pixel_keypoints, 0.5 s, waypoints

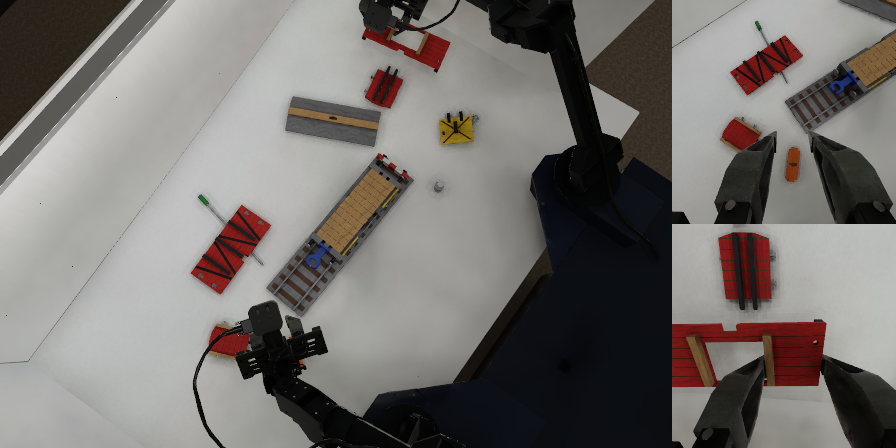R 103 -434 1330, -14 34 93, -90 -43 3, 57. L -108 184 1105, -17 -36 92, 95 -30 6, 36. Camera 1280, 0 -21 -98

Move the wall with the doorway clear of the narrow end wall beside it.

R551151522548210521533202520 L447708500455645500428657500
